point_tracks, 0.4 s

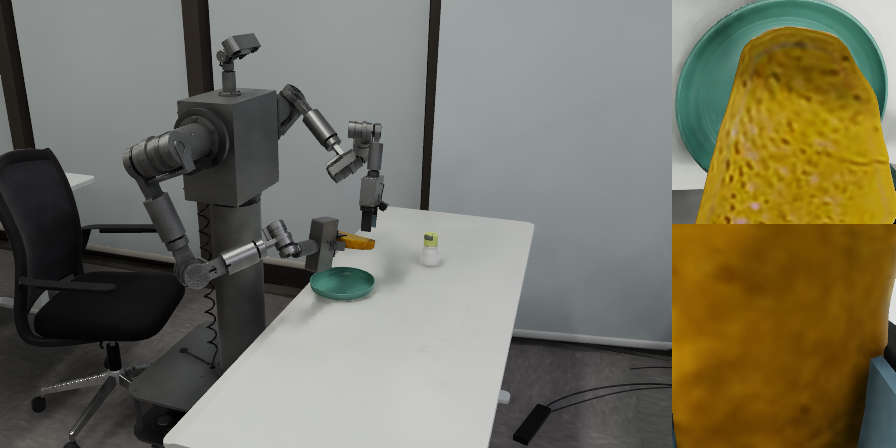R 12 50 1970, 49 -9 87, -15 97 19, 23. L 100 3 1959, -8 98 16, -22 14 -97, 81. Camera 877, 0 -94 -34
0: (319.6, 244.8, 1.867)
1: (340.8, 233.4, 1.966)
2: (338.7, 247.0, 1.974)
10: (372.4, 185.9, 1.940)
11: (365.8, 227.5, 1.910)
12: (371.5, 222.7, 2.008)

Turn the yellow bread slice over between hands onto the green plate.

0: (319.3, 244.5, 1.867)
1: (343.0, 234.8, 1.963)
2: (336.0, 245.1, 1.978)
10: (380.3, 181.2, 1.986)
11: (378.4, 222.0, 1.953)
12: (387.1, 217.5, 2.048)
